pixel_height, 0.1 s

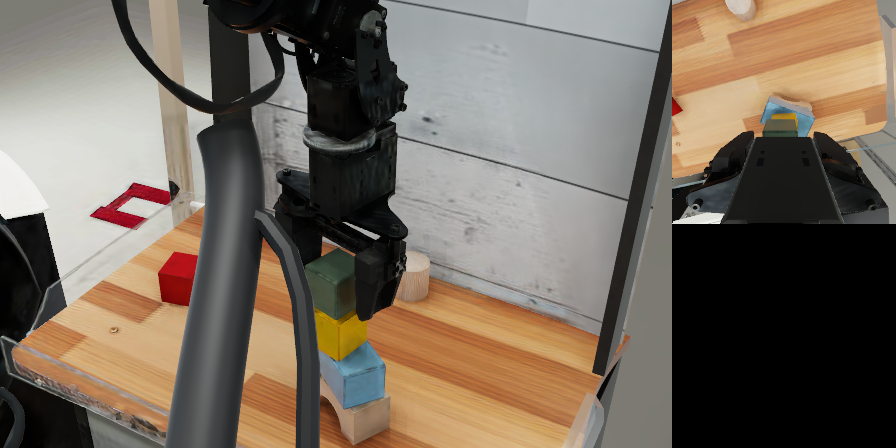R 1 324 442, 0 100 0, 71 0 -71, 56. Camera 436, 0 54 84, 100 0 0

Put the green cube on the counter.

R337275113500500500463
